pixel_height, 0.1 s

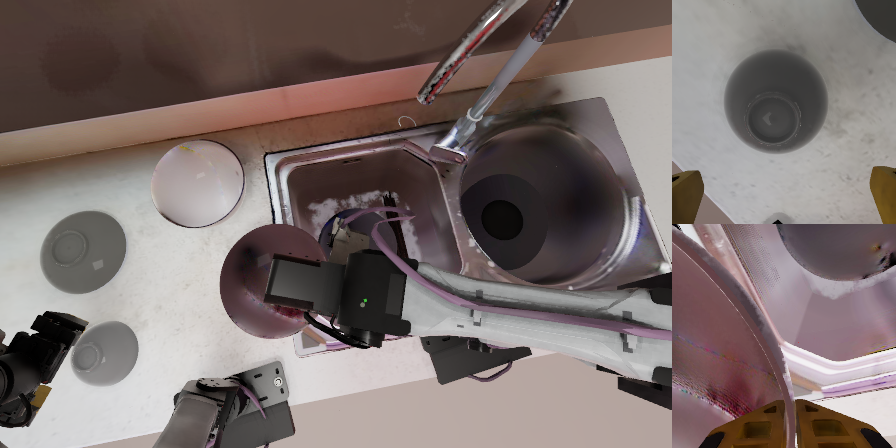R -14 571 20, -20 98 4, 95 20 -22, 4. L -424 563 -82, -15 99 6, 39 0 92, 86. Camera 699, 0 97 23, 100 0 0

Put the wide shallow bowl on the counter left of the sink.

R289297149503501519496 L059360137500500500499
